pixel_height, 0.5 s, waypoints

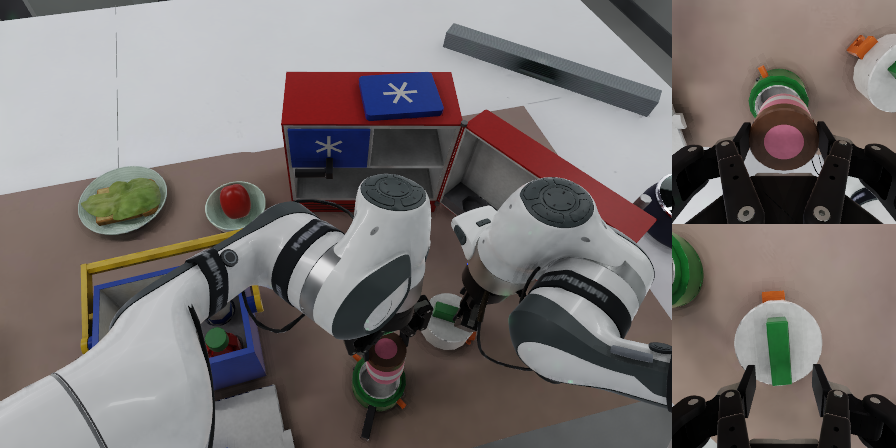R 226 705 296, -3 100 7, 39 -5 92, 50. L 82 692 219, 6 98 -17, 95 0 33, 66. Camera 834, 0 83 55, 100 0 0

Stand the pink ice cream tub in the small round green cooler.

R463305137499497504499 L383358133500497501459
